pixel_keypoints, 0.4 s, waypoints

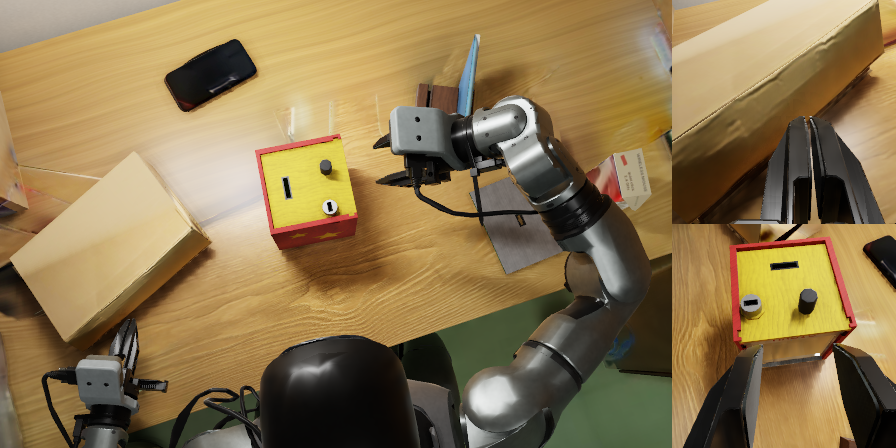R 57 -73 775, -78 16 60, -6 -98 19, 36. L -276 139 866, 4 -86 50, 100 7 3, 0. Camera 942, 0 -19 -98

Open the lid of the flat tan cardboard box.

R638372500549440501545377500 L278798519300666522285667522
